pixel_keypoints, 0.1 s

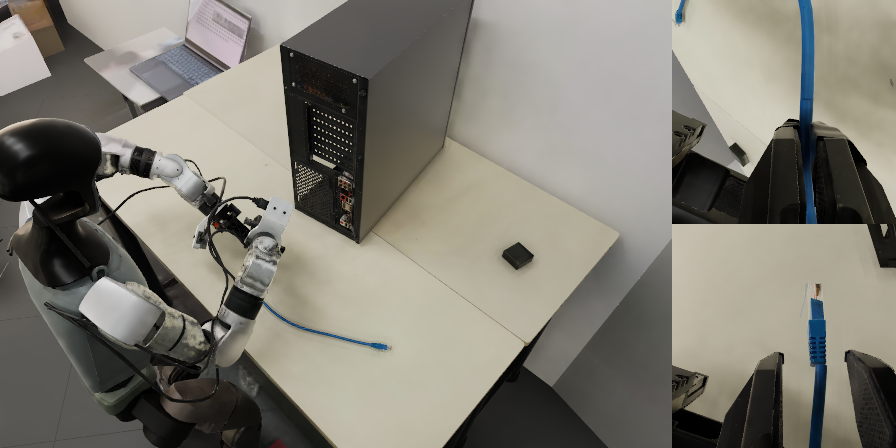R -151 -3 1075, -9 -40 91, 88 40 26, 25. L -177 41 1072, 71 68 20, -30 3 95, 4. Camera 905, 0 -66 -75

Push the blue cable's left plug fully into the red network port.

R428531508422490508438501506 L374471500416529497418529503
